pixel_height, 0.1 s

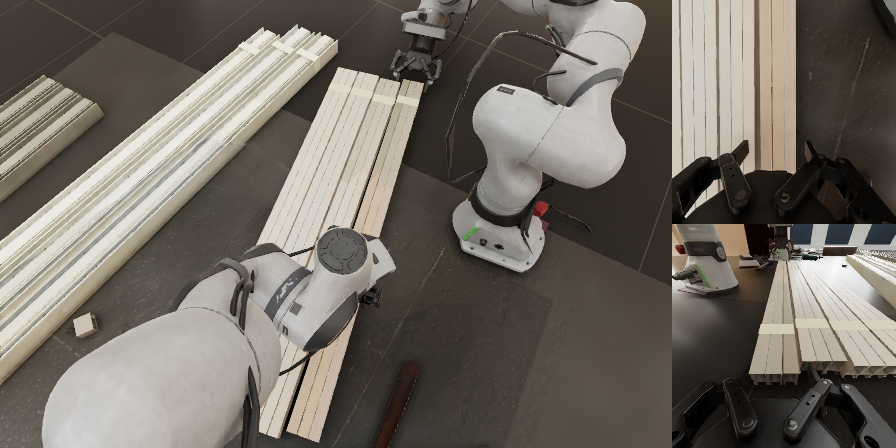R 228 868 926, -27 59 -76, -95 0 33, 88. L 21 819 256, 4 99 13, 95 0 -31, 88. Camera 886, 0 88 47, 100 0 0

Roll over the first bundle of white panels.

R411091015498497500460 L345297063500500500499
